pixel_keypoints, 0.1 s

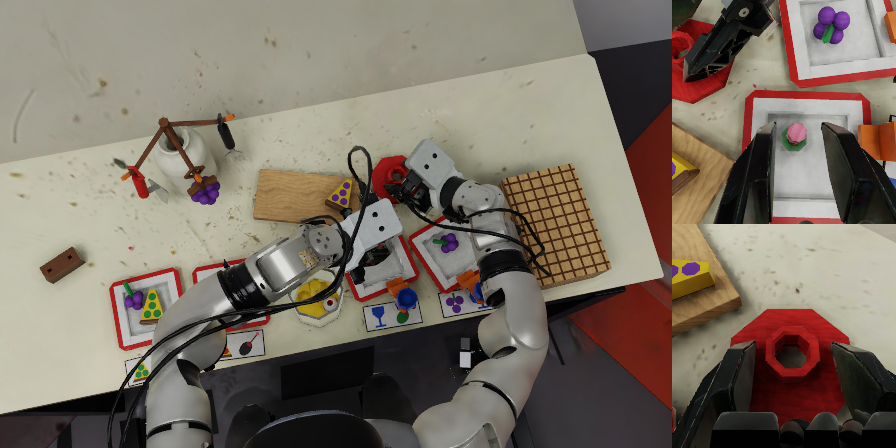R 97 -76 978, -66 -30 69, 59 -77 23, 45. L 66 27 905, 61 -4 79, 40 88 -27, 25. Camera 935, 0 -29 -96

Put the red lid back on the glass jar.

R623458500548454499574403501 L495537500554551500538505501
